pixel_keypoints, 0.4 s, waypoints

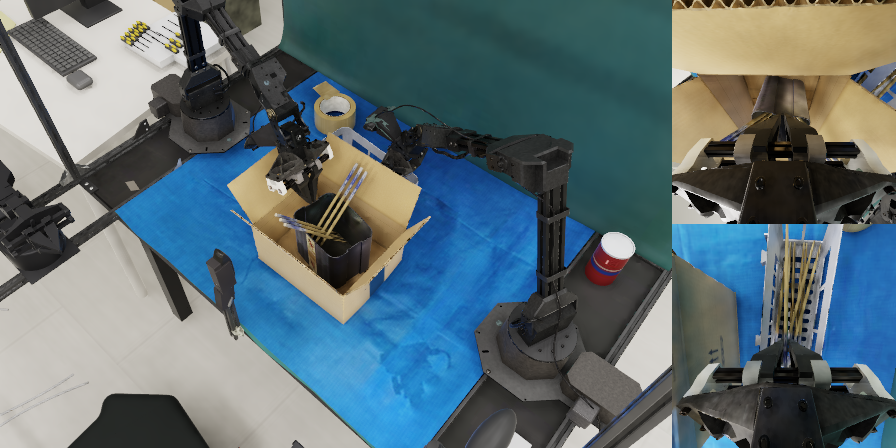R 114 -105 1359, -36 37 85, 64 -56 52, 3. L -56 -56 1222, 22 78 59, 65 -56 50, 0. Camera 1074, 0 -61 -79

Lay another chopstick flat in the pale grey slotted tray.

R573407508546449505554437510 L460390502477458504470465504
